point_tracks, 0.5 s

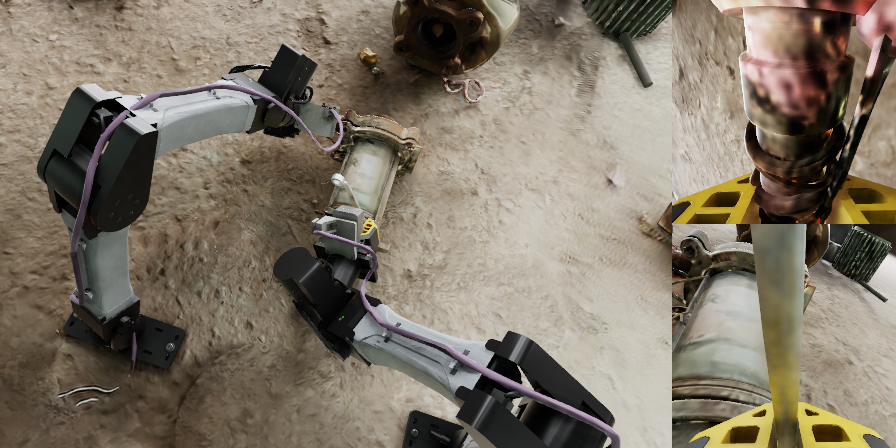R 50 2 673, 42 -72 55, 89 19 -42, 8. L -88 -234 813, 10 -25 96, -22 94 27, 27. Camera 747, 9 -39 -91
0: (335.8, 280.5, 0.607)
1: (357.7, 223.4, 0.679)
2: (372.5, 226.5, 0.668)
10: (280.0, 109.9, 0.697)
11: (291.8, 123.0, 0.819)
12: (296.1, 100.2, 0.807)

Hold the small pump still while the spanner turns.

0: (346.2, 281.6, 0.601)
1: (364.2, 222.9, 0.673)
2: (375.3, 225.9, 0.668)
10: (280.8, 108.8, 0.695)
11: (293.6, 115.2, 0.813)
12: (295.5, 105.4, 0.807)
